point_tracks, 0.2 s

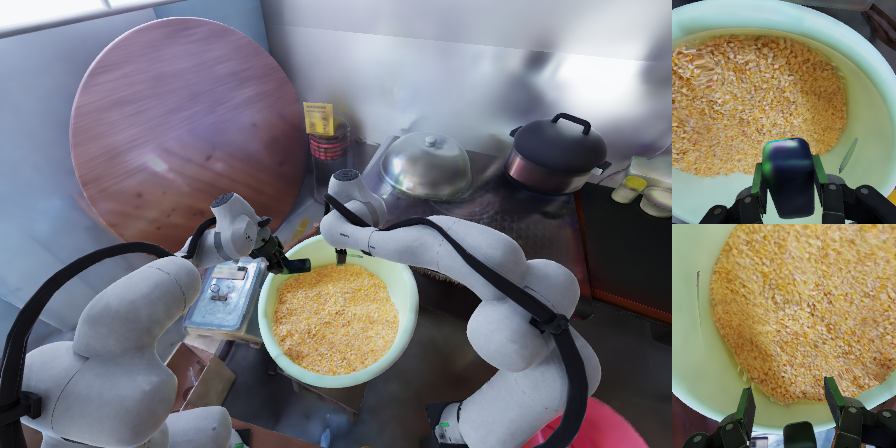R 10 109 971, -5 69 72, 7 72 -69, 68. L -179 148 983, 36 62 70, -9 -72 69, 45. Camera 1517, -3 -69 -73
0: (340.9, 232.2, 0.884)
1: (337.9, 245.6, 1.001)
2: (339.9, 265.9, 0.941)
10: (267.0, 246.8, 0.900)
11: (285.5, 258.6, 1.006)
12: (284.9, 273.8, 0.961)

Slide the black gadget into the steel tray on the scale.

0: (345.8, 229.6, 0.876)
1: (342.1, 243.5, 0.992)
2: (344.3, 263.7, 0.932)
10: (256.7, 249.9, 0.902)
11: (276.4, 265.7, 0.993)
12: (275.9, 271.7, 0.976)
